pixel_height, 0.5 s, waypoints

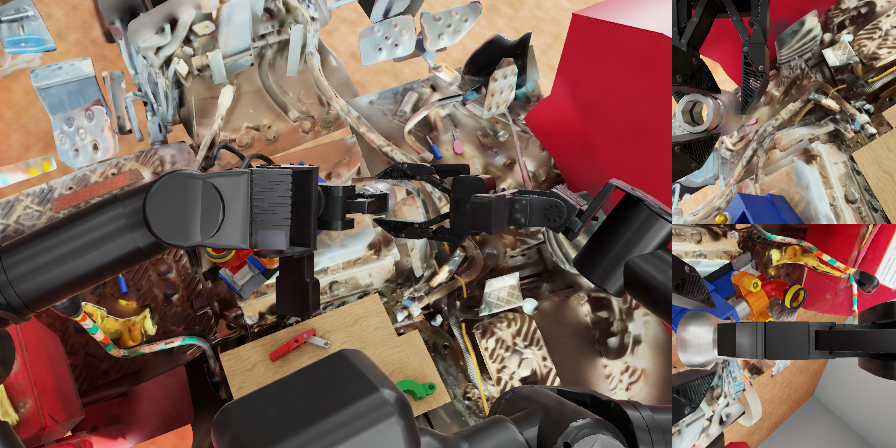R 66 833 446, -88 38 27, 3 -54 84, 56. L 45 809 432, 47 75 46, -88 38 28, 36. Camera 1167, 0 90 44, 100 0 0

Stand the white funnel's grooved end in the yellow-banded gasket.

R382199334500500500455 L368200359500500500464
